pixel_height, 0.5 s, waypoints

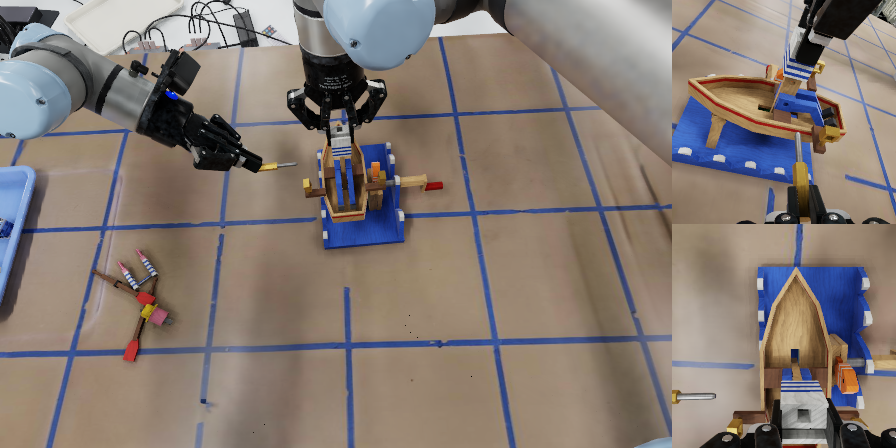R -19 494 373, 2 100 -9, 100 -1 9, 31. L -162 535 355, 79 58 -19, 8 -40 -91, 12. Camera 698, -5 91 41, 100 5 0

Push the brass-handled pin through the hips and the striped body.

R341144182500500500470 L253162163500500500488
